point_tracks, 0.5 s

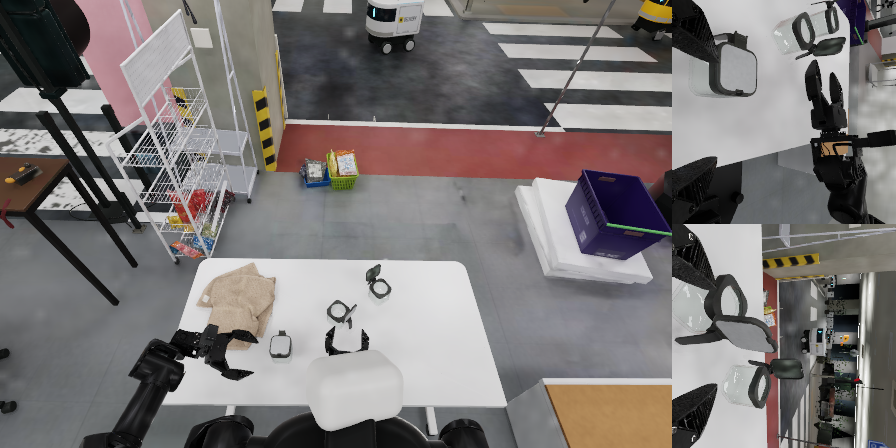R 46 369 1201, 11 -61 79, 99 8 -8, 92. L -257 441 1099, 85 34 39, 1 75 -66, 92. Camera 1251, 2 -66 -75
0: (345.6, 357.1, 1.107)
1: (333.2, 324.8, 1.206)
2: (364.3, 328.1, 1.197)
10: (222.1, 350.9, 1.052)
11: (255.5, 375.8, 1.062)
12: (260.6, 341.1, 1.136)

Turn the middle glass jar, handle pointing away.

0: (331.5, 346.2, 1.117)
1: (323.4, 319.8, 1.234)
2: (353.3, 326.3, 1.218)
10: (221.5, 350.6, 1.050)
11: (254.9, 375.4, 1.060)
12: (260.1, 340.9, 1.134)
